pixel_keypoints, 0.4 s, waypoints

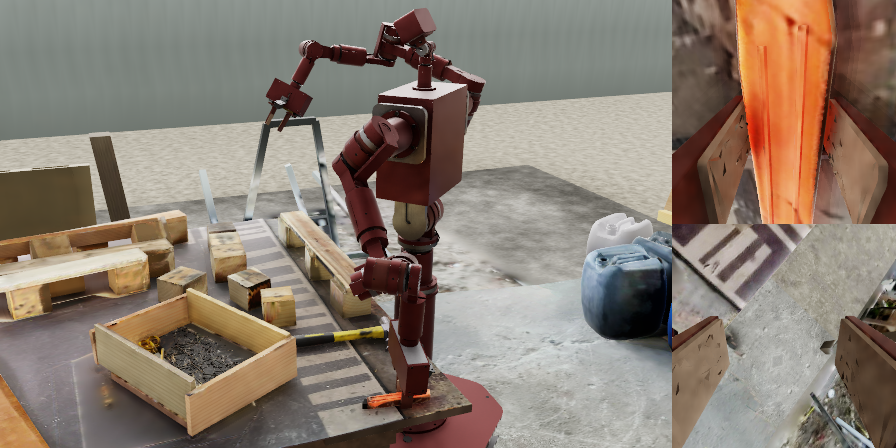R -210 -339 2408, -48 87 9, -81 -48 34, 46. L 137 346 1420, -2 87 50, 17 49 -85, 31. Base. Camera 830, 0 -94 -34

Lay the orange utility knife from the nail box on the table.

R456305500446357501433347499 L572688500569762510566752491 B500500500
